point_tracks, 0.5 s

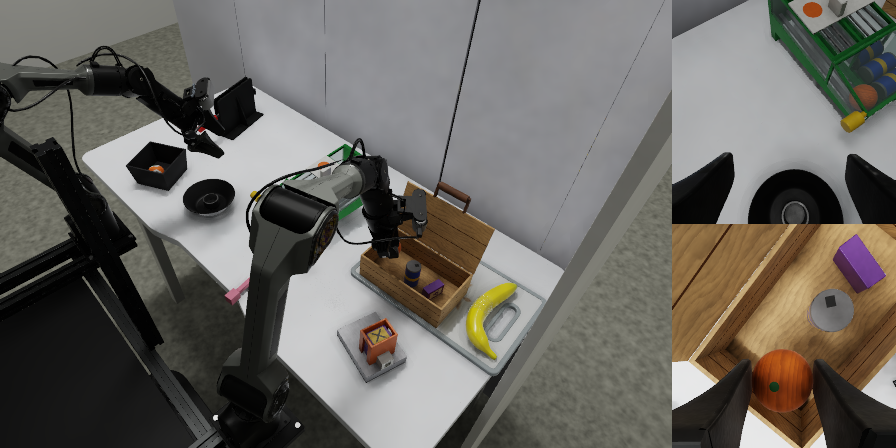R 119 42 973, 34 59 73, -7 79 -61, 41. L -271 -192 1069, 63 47 62, 14 72 -68, 79. Camera 836, 0 -69 -73
0: (377.4, 209.2, 0.885)
1: (392.9, 232.6, 0.991)
2: (393.1, 256.3, 0.954)
10: (174.0, 108.3, 0.995)
11: (217.4, 154.0, 1.035)
12: (218.9, 128.4, 1.103)

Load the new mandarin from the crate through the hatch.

0: (376.9, 205.1, 0.875)
1: (392.1, 230.0, 0.980)
2: (392.3, 252.2, 0.946)
10: (174.0, 108.3, 0.995)
11: (217.4, 154.0, 1.034)
12: (218.9, 128.3, 1.103)
